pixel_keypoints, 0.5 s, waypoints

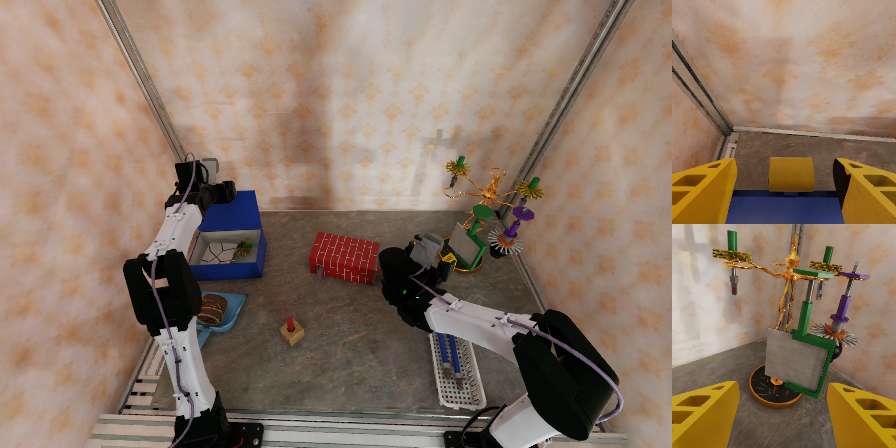R 257 69 732, 71 -48 51, 70 43 -57, 57. L -372 -114 919, -4 -30 95, 100 -5 3, 62. Camera 823, -1 -69 -72

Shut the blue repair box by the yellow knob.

R574581495588528498617553493 L369457497398445497369447497
